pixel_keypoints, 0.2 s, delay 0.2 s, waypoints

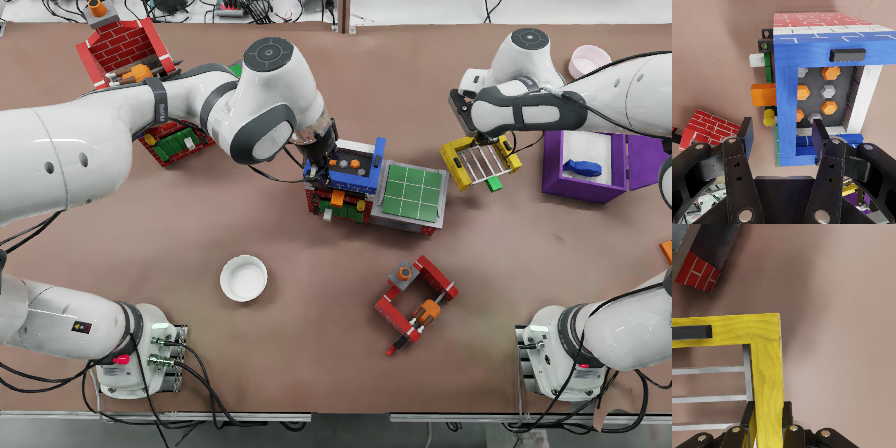R 373 -233 1093, 0 34 94, -35 -88 32, 23. L -10 -118 867, 24 32 92, 22 -94 27, 55. Camera 1063, 0 -32 -95

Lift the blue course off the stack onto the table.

R642345539630386539626377532 L488384547506404540499448538
